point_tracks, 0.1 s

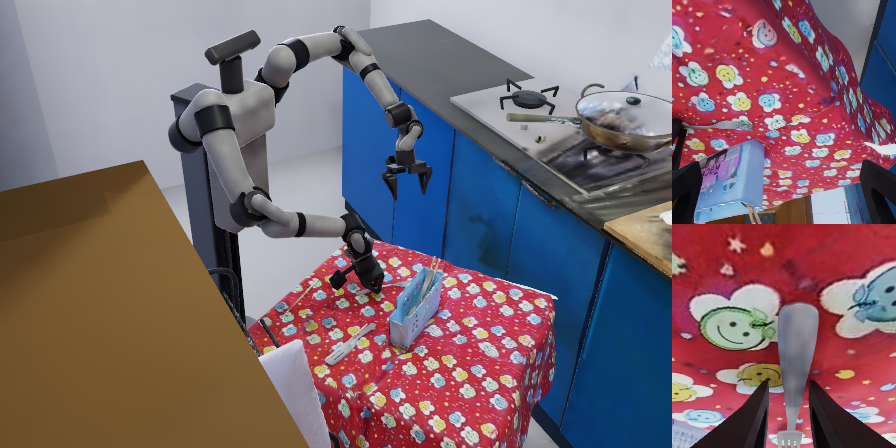R 112 180 1977, 32 72 61, -31 -54 79, 23. L 218 -90 2070, 13 96 24, 93 -20 30, 89. Camera 1278, 0 -83 -56
0: (363.1, 258.4, 1.904)
1: (378.4, 292.3, 1.960)
2: (373.0, 283.0, 1.995)
10: (404.9, 153.7, 2.041)
11: (425.9, 190.1, 2.086)
12: (392.6, 197.1, 2.054)

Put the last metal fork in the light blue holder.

0: (362.6, 259.9, 1.907)
1: (377.7, 293.5, 1.965)
2: (372.5, 284.5, 1.998)
10: (405.0, 153.7, 2.041)
11: (425.8, 190.1, 2.086)
12: (392.7, 197.1, 2.054)
